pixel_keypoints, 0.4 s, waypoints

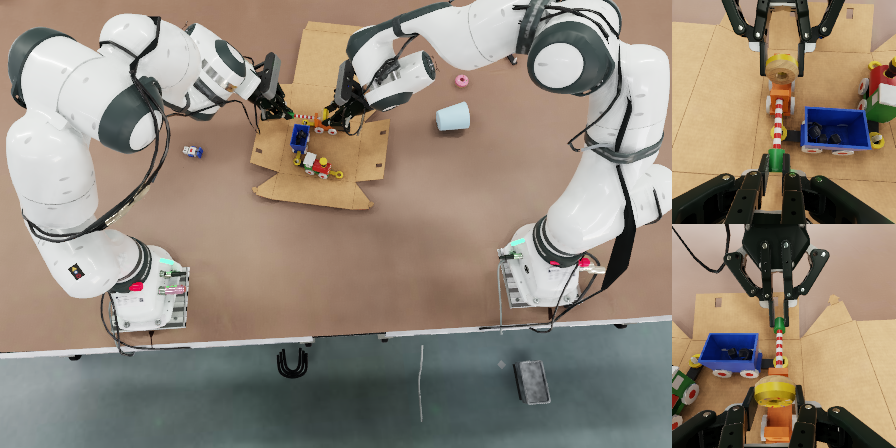R -26 -310 1222, -68 15 71, 12 -94 31, 40. L -142 -322 1237, 57 31 76, -12 95 -30, 16. Camera 1139, -1 -31 -95

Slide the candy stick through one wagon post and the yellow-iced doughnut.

R517323515487360513489329515 L423302500451340502453332498
